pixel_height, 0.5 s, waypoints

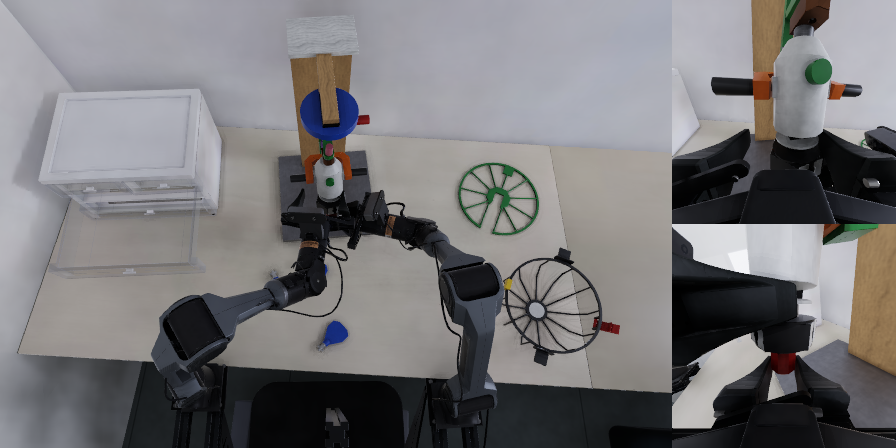R 11 936 404, -95 14 28, 31 24 92, 28. L -14 866 417, 13 18 98, 99 -13 -11, 87. Camera 1088, 2 93 37, 100 -2 0

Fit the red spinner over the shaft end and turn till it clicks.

R333214151500500500472 L327199214494506501505
